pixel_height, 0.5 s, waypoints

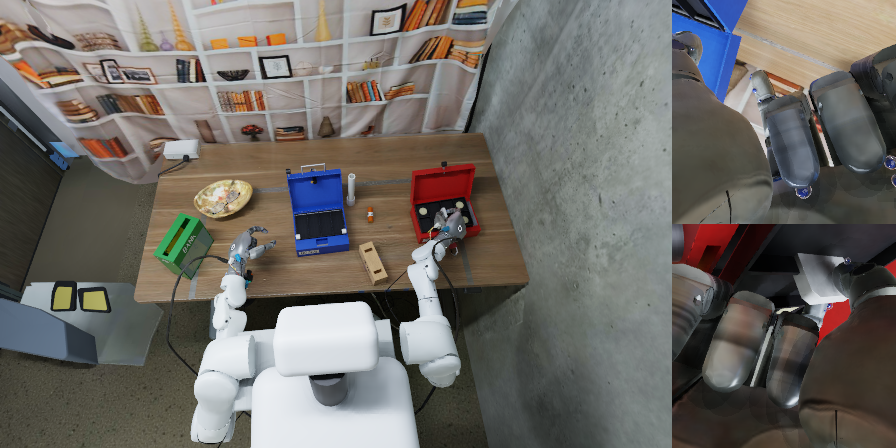R 402 1262 731, -9 68 73, -99 2 -13, 8, tips -50 -152 231, -49 -165 230, -27 -142 136, -6 -143 132, 16 -145 129. L -256 1218 599, 65 62 44, -62 10 77, 42, tips -52 143 228, -51 196 229, -21 153 127, 0 156 123, 20 157 118. Camera 1345, -1 88 47, 100 1 0

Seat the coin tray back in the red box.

R444213081498500500492t500500500i500500500m500500500 L281242092517535497503t500501500i500499500
